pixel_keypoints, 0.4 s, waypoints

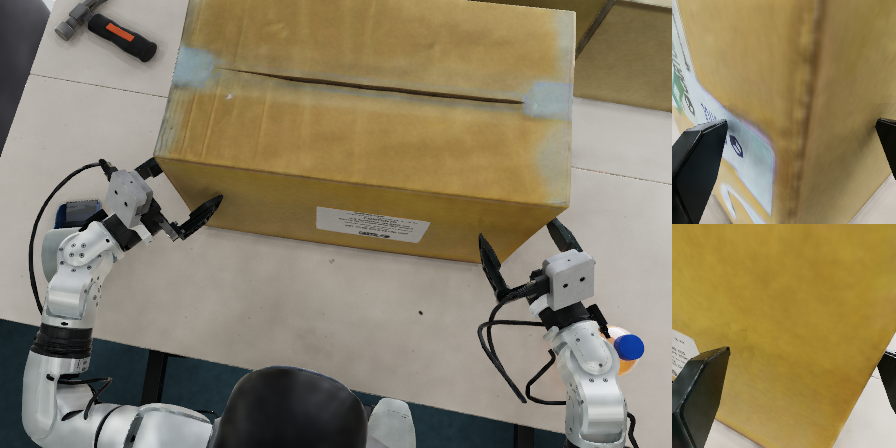R 224 10 750, -34 -83 45, 94 -33 10, 82. L -186 -61 804, 74 -60 29, 67 70 -25, 82. Camera 919, 0 -29 -96

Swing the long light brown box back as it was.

R740651504649549494720498497 L277521502378484499333401496
